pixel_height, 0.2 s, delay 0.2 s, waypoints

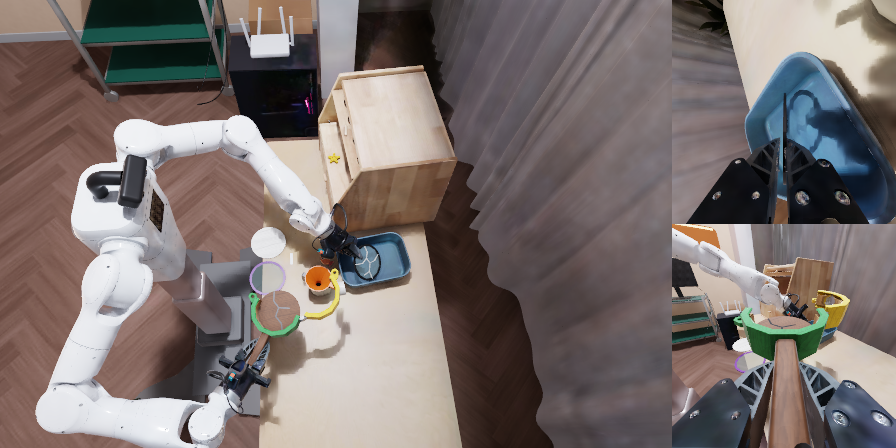R -195 1212 250, 37 32 87, 92 1 -39, 24. L 89 1351 581, 68 67 -30, -61 74 27, 3. Camera 1431, 1 89 46, 100 -1 0

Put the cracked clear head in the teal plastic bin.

R262346219500500499476 L359256081500501500518
